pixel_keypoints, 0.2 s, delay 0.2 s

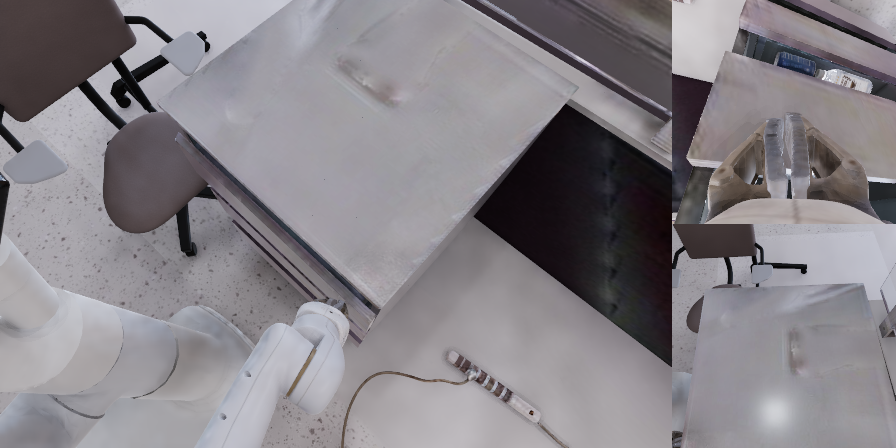R 0 164 818, 18 -11 98, -92 -36 13, 0. Camera 676, 0 -36 -93

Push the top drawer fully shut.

R492643502510615502500609502
